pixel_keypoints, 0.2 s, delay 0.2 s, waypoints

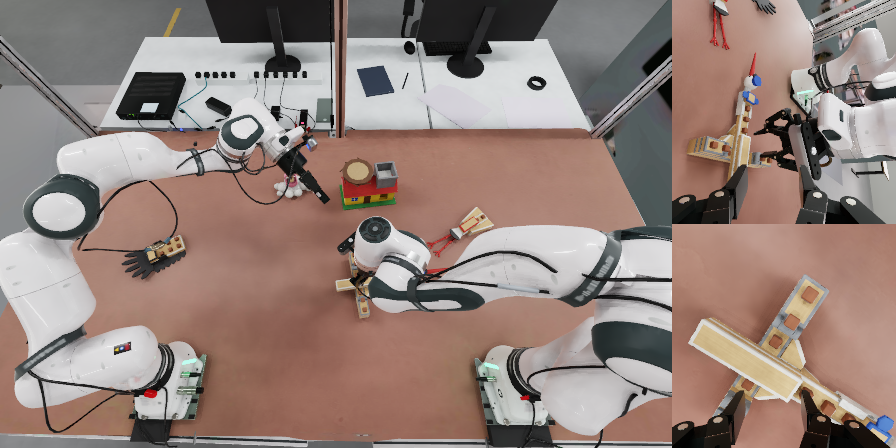R 101 173 951, 3 46 89, 74 -60 29, 51. L -34 -75 868, 66 74 14, 10 9 -99, 46. Camera 1046, -1 -44 -90

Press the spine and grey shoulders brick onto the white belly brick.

R537563515535597507531562522 L462417500489463494488463505
